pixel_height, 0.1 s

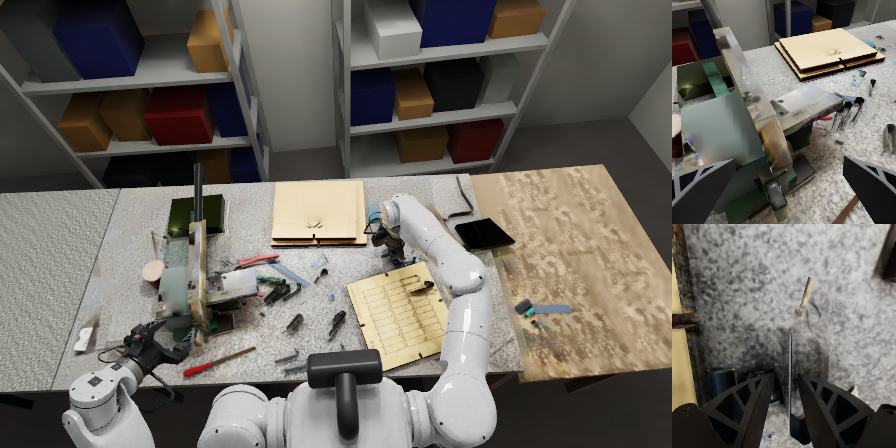R 169 1181 656, 0 100 0, -26 0 96, 19. L -436 972 325, 24 59 77, 95 4 -32, 90. Camera 1204, -2 83 55, 100 3 0

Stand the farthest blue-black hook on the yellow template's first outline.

R394253022500500500481
